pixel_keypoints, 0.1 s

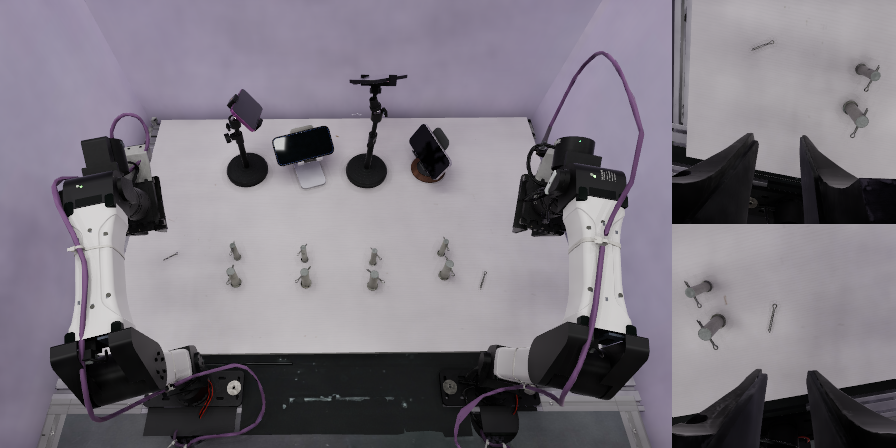R 376 6 862, 9 10 99, 98 19 -11, 29. L -360 3 863, -11 4 99, 98 -18 11, 30. Camera 960, 0 -52 -85

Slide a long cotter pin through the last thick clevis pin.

R718496504680498504708505503 L298499500330499499307506500
